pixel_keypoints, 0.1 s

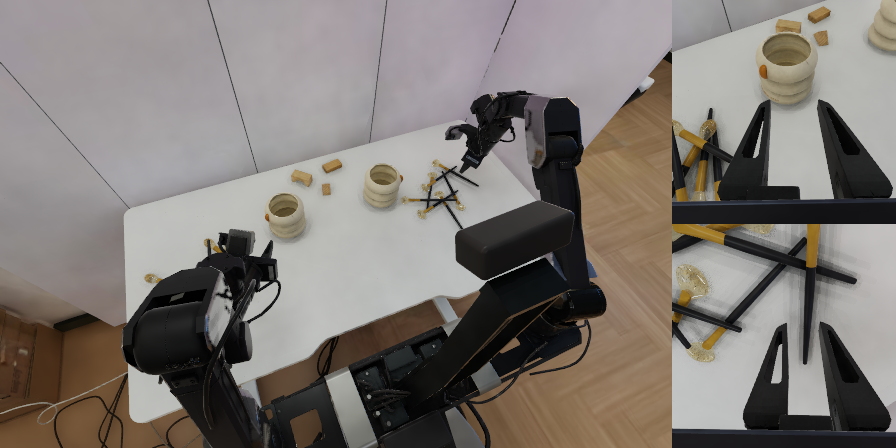R 393 -174 1011, -16 46 87, 55 -69 47, 24. L -161 44 708, 12 -58 80, 99 11 -7, 36. Camera 802, 0 -55 -83

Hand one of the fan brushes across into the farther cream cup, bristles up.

R643381522622425522627415517 L406591500437533500414528500
